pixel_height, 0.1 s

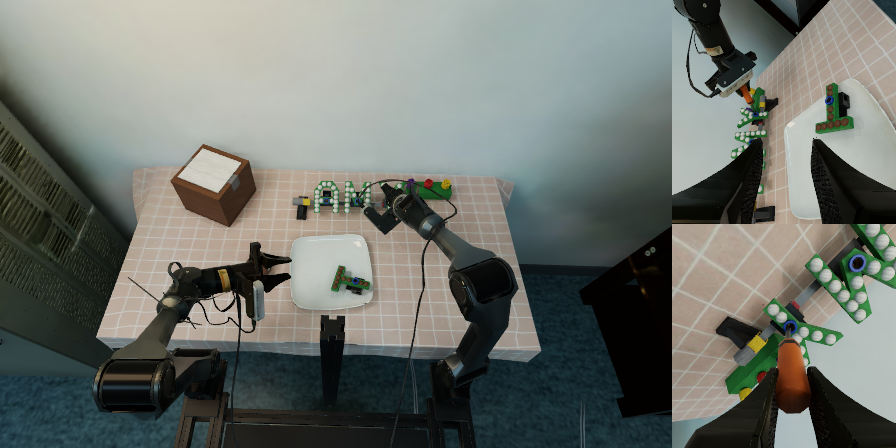R 193 863 628, 4 77 64, -70 -43 57, 20. L -105 811 397, 87 32 37, -1 77 -64, 34. Camera 1019, 2 84 54, 100 -2 0

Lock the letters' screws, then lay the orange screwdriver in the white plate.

R397203155500500501480 L285268208500500500501
